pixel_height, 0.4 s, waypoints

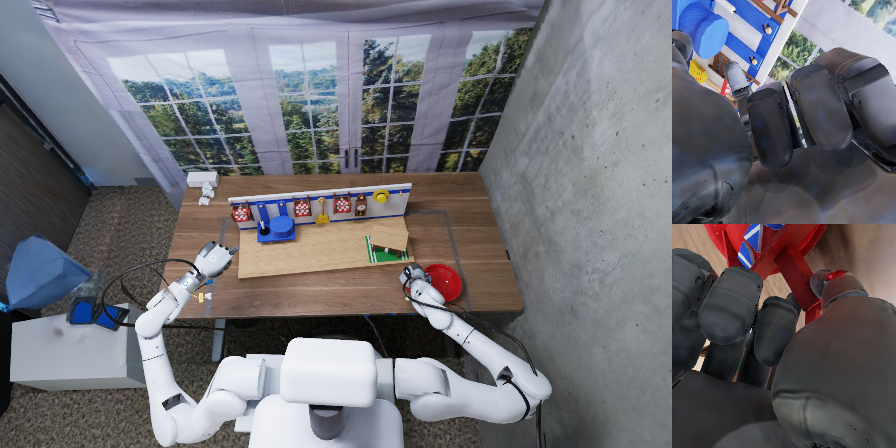R 313 1305 575, 53 84 13, 20 2 -98, 14, tips -52 -146 240, -50 -167 240, -21 -128 155, -1 -126 152, 16 -134 143. L -366 1123 609, -10 77 63, 38 -56 74, 30, tips -72 153 216, -71 191 216, -33 154 119, -11 157 116, 4 170 108. Camera 1381, 0 83 55, 100 0 0

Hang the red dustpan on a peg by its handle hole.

R419284087495501520486t500500500r500500500 L231256258500500500502t500500500i500499500m500500500
